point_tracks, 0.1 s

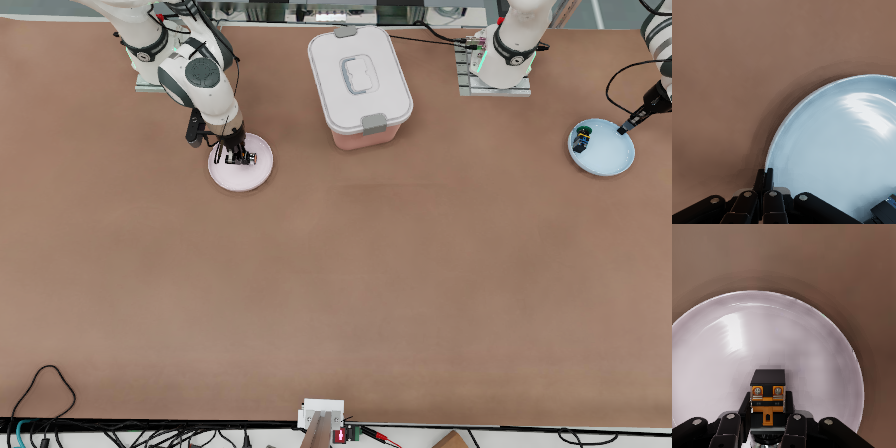R -271 -195 1151, 0 32 95, 10 -94 32, 29. L 849 -280 1189, -12 41 90, -77 53 -34, 3. Camera 1056, 0 -33 -94
0: (231.1, 133.5, 1.038)
1: (240.0, 163.6, 1.143)
2: (243.0, 148.4, 1.159)
10: (657.0, 101.7, 1.080)
11: (620.8, 131.3, 1.185)
12: (625.0, 127.7, 1.193)

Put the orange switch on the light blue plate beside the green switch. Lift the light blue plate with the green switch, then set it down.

0: (230.0, 133.2, 1.036)
1: (239.9, 158.8, 1.146)
2: (241.1, 152.6, 1.153)
10: (656.8, 101.6, 1.080)
11: (620.9, 130.9, 1.185)
12: (624.5, 127.9, 1.192)
